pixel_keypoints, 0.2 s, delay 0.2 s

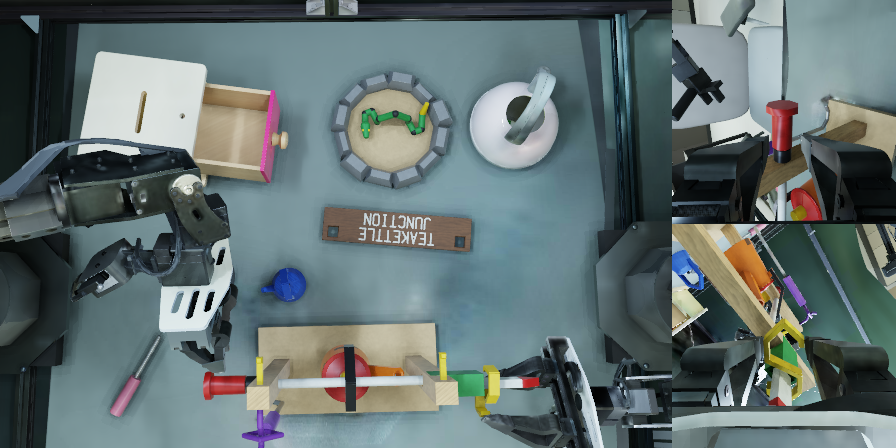R 173 200 668, -100 2 0, 1 76 -65, 34. L -129 144 643, 1 84 54, -2 -54 84, 23. Camera 858, 0 -12 -99

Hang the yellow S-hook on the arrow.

R755744513651734493653760532 L368565500386673503380720497
